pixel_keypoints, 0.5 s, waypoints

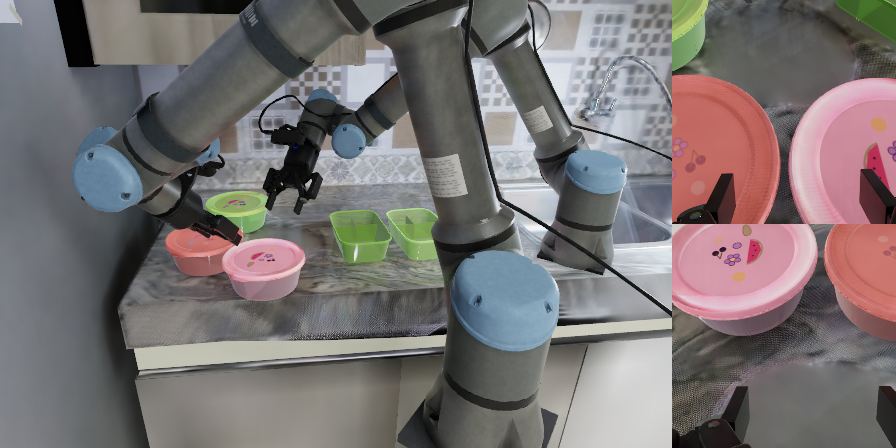R -125 -33 1060, -30 91 -30, -88 -14 45, 74. L -225 25 908, 37 42 83, 86 18 -48, 72. Camera 492, 0 -91 -41

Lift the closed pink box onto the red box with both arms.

R470448431471522415430509416 L373506408424574411380556409
